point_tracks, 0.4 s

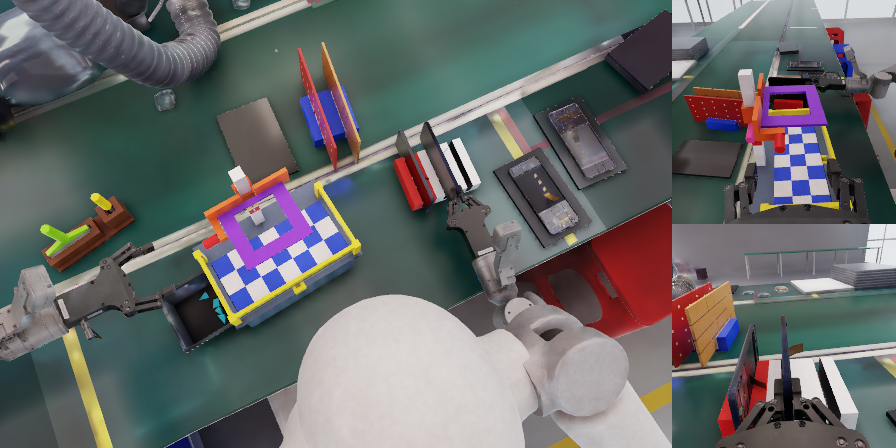R 239 -60 1018, -34 -90 27, 94 -33 10, 7. L -270 70 765, 82 -41 39, 52 81 -26, 67. Camera 1037, 0 -29 -96
0: (482.2, 248.9, 0.985)
1: (450.3, 195.8, 1.017)
2: (463.0, 191.3, 1.019)
10: (71.6, 309.1, 0.717)
11: (167.3, 295.6, 0.754)
12: (142.0, 246.9, 0.776)

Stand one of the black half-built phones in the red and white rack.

0: (480.8, 249.9, 0.992)
1: (450.9, 196.6, 1.024)
2: (460.1, 193.4, 1.026)
10: (71.6, 309.1, 0.717)
11: (167.5, 295.8, 0.754)
12: (141.9, 246.6, 0.776)
